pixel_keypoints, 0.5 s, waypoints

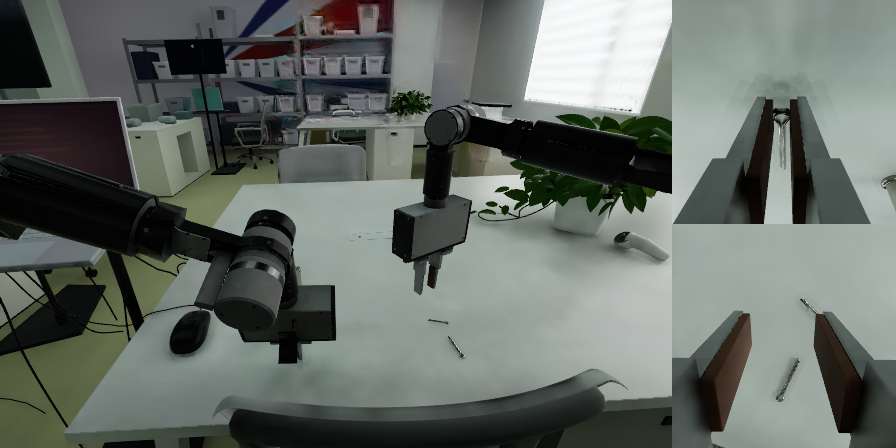R 172 116 617, 2 91 41, 86 -22 46, 27. L -70 224 559, 1 73 68, -100 2 0, 7. Base. Camera 458, -2 -91 -42

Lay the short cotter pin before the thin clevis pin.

R595506500578596498598583502 L453640504448694504472694504
